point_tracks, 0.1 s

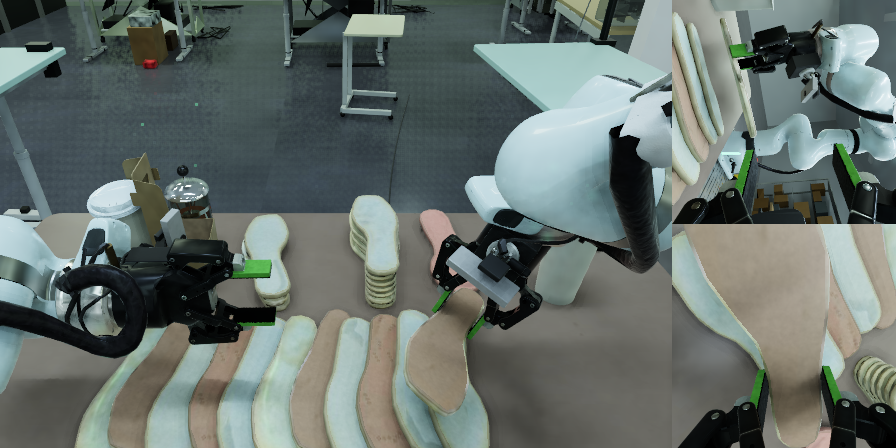R 164 126 662, -37 76 53, -76 -58 31, 51. L -77 79 555, 100 -1 1, 0 -81 -59, 70. Camera 562, 0 -83 -56
0: (506.1, 251.8, 0.598)
1: (479.1, 333.7, 0.651)
2: (435.5, 300.2, 0.673)
10: (162.4, 295.0, 0.554)
11: (264.7, 263.7, 0.528)
12: (271.4, 321.3, 0.581)

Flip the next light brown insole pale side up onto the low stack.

0: (500.0, 247.4, 0.589)
1: (442.3, 317.4, 0.638)
2: (429.4, 298.3, 0.655)
10: (162.4, 295.0, 0.554)
11: (264.6, 263.5, 0.528)
12: (271.4, 321.5, 0.581)
